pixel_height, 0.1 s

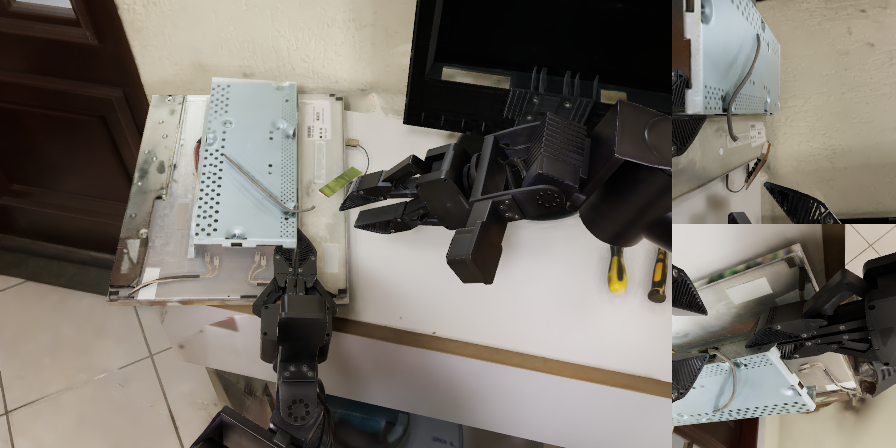R 26 623 454, -76 61 23, -57 -79 23, 28. L -53 671 437, -5 11 99, 99 12 3, 3. Camera 707, 0 82 57, 100 0 0

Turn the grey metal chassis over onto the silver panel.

R357214081499499500499 L296245032499499500497
